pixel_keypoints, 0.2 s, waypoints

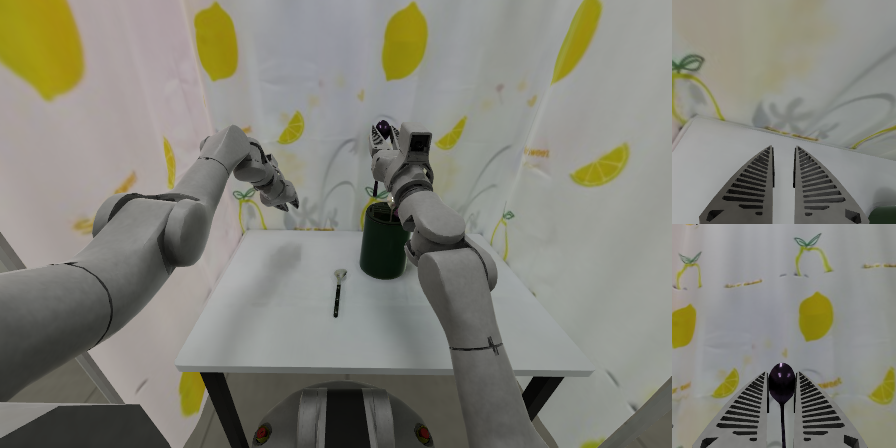R 110 -218 639, -11 -71 70, 99 -3 13, 35. L -155 -60 936, 14 26 95, 97 -25 -7, 27. Base. Camera 592, 0 -86 -50

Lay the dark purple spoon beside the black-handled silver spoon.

R552401511527365516545366518 L444455500463471500448478500
